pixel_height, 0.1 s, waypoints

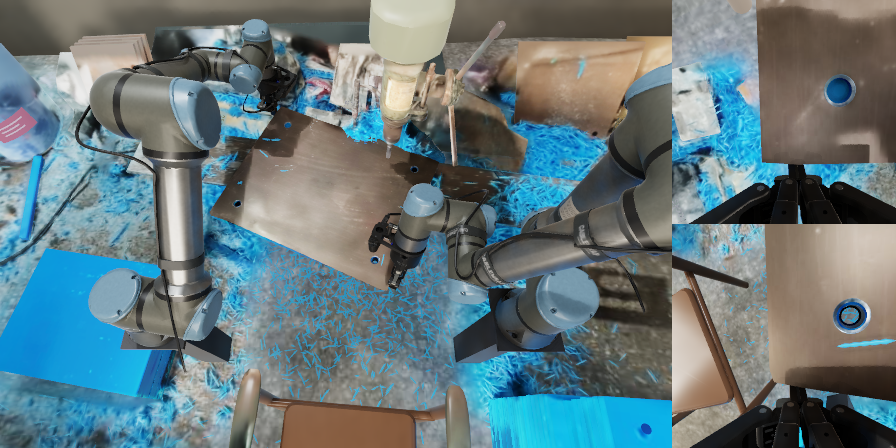R 133 987 315, -14 95 -29, 41 32 85, 1. L -233 984 923, 0 100 0, -43 0 -91, 1. Camera 1005, -2 89 45, 100 2 0

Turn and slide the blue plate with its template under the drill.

R387284017500502501499 L274110021500503500499
